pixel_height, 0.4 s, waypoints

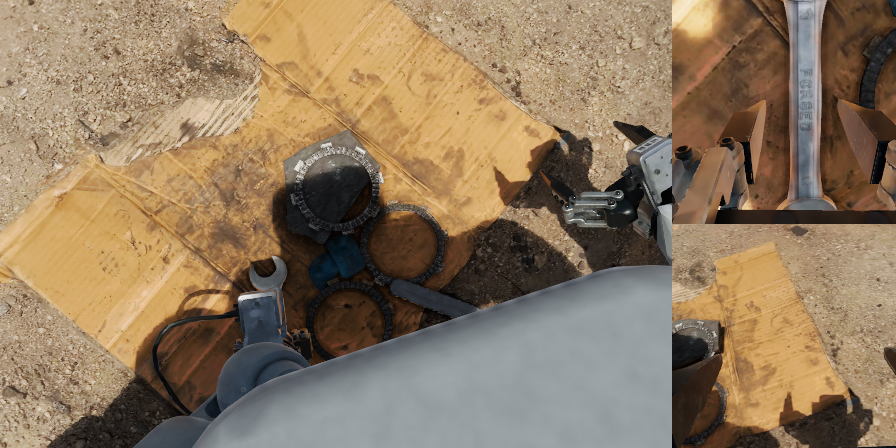R 271 960 297, -46 57 68, 83 1 55, 101. L -80 1173 101, -4 97 25, 99 0 16, 46. Camera 1208, 0 98 21, 100 0 0

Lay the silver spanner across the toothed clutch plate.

L277338022500500500499
